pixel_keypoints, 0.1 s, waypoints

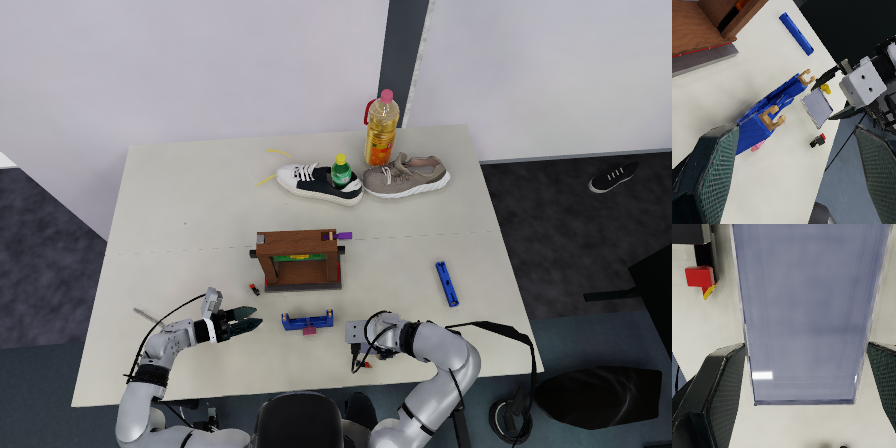R 112 292 967, -1 46 89, 7 -89 46, 60. L -187 211 897, 91 -20 37, 40 18 -90, 59. Camera 1035, 1 -47 -88

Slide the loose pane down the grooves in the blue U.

R551662497545690506545666488 L365659500423648496416626503
